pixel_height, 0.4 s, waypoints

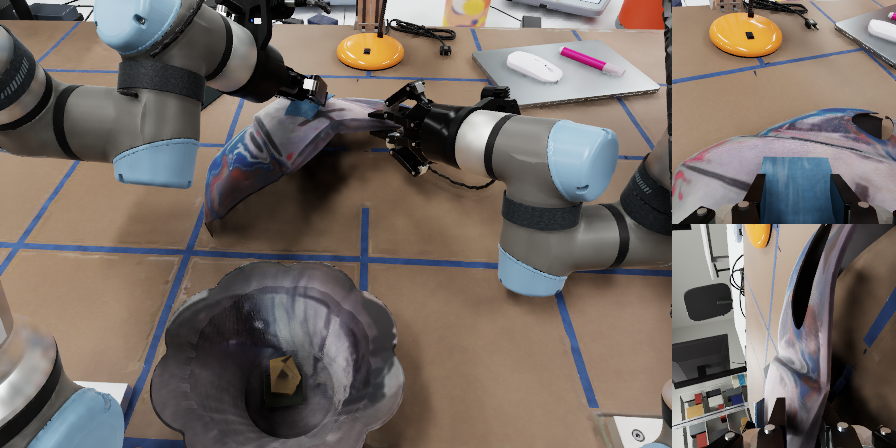R 60 394 572, -61 34 71, 13 93 -34, 22. L -44 370 606, 46 65 61, 86 -16 -49, 44. Camera 481, -1 73 68, 100 1 0

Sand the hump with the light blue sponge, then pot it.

R379125084499500500479 L317101115503500502460
